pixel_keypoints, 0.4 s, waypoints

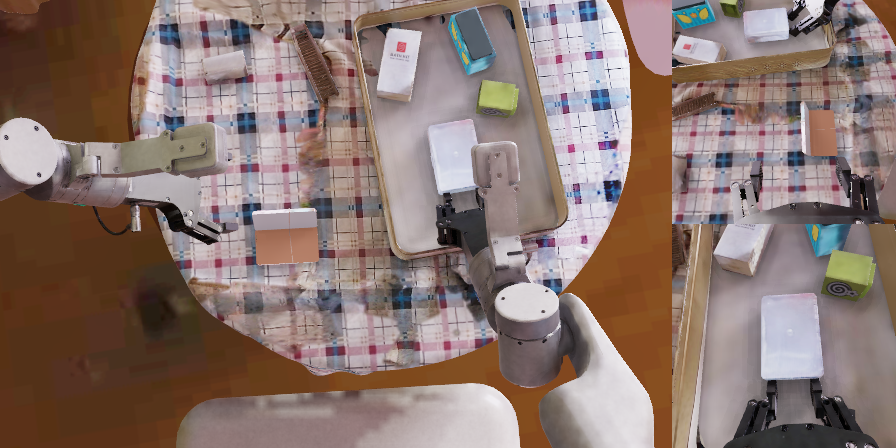R 150 -25 1172, -12 -52 85, 98 -17 3, 31. L -123 -34 1073, 66 7 75, 11 98 -19, 70. Camera 1164, 0 -19 -98

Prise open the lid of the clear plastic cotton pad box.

R655555500590480500666460501 L293435500389514500381392500
